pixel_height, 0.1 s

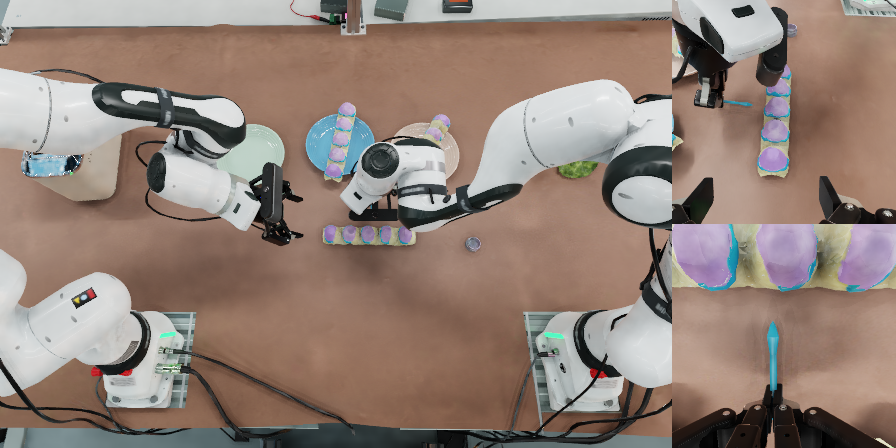R 75 1019 428, 1 98 21, -100 1 1, 4. L -102 898 316, 66 75 2, 3 0 -100, 88. Camera 1046, -2 95 32, 100 2 0

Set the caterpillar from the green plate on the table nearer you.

R369194022501502501496 L295215165501502499501
